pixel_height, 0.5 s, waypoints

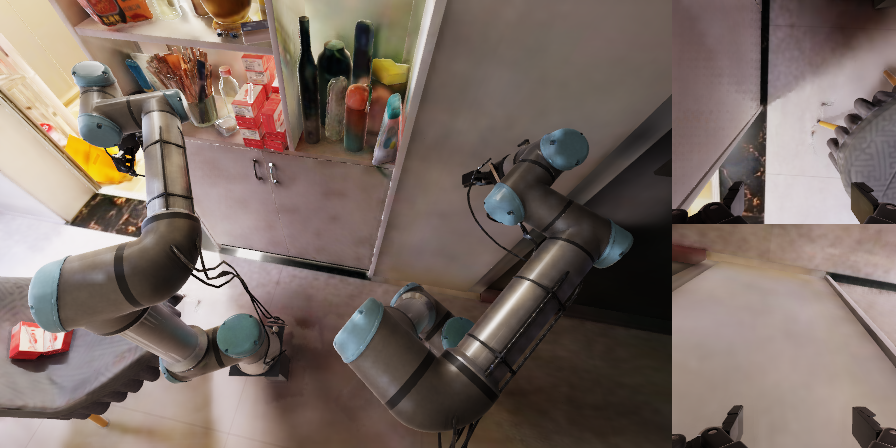R 419 624 559, 0 87 50, -100 -2 3, 87. L -607 658 665, -21 98 6, -15 3 -99, 86. Camera 1056, 1 83 56, 100 -1 0

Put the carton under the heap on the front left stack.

R481185432500500500501 L104205307489414503501
